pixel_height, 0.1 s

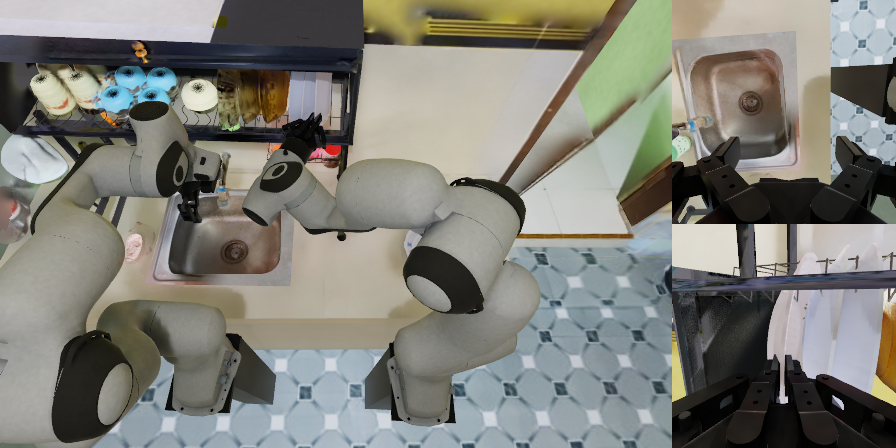R -39 703 714, 38 0 92, -92 -3 38, 4. L -335 818 513, 0 100 0, -5 0 -100, 85. Camera 1312, 2 87 49, 100 -2 0

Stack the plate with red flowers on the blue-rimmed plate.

R315115626499500500496
